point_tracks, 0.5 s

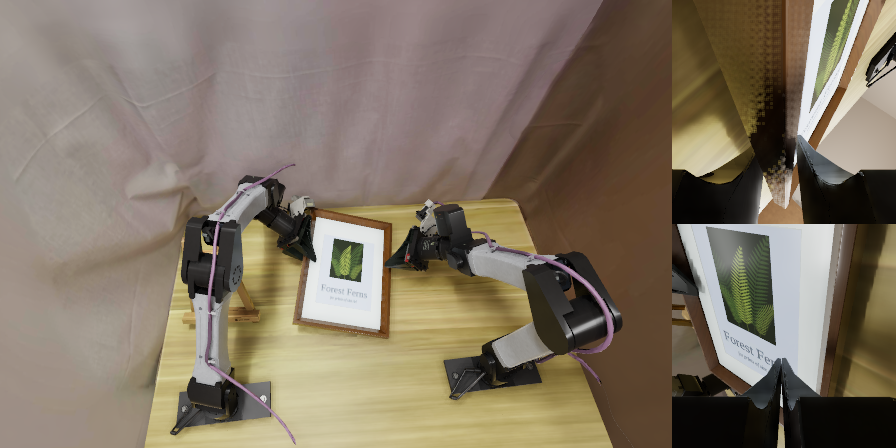R 139 98 928, -73 6 68, 63 46 63, 0. L -68 88 948, 71 55 44, 66 -31 -68, 23. Camera 917, -3 -51 -86
0: (432.0, 262.3, 0.847)
1: (387.6, 260.4, 0.922)
2: (391.7, 263.4, 0.934)
10: (274.7, 232.6, 0.896)
11: (315.3, 255.3, 0.934)
12: (305.3, 259.3, 0.963)

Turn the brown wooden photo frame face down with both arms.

0: (432.0, 262.9, 0.848)
1: (388.1, 260.4, 0.925)
2: (392.2, 263.5, 0.938)
10: (274.6, 232.6, 0.895)
11: (312.5, 256.4, 0.941)
12: (307.9, 258.2, 0.954)
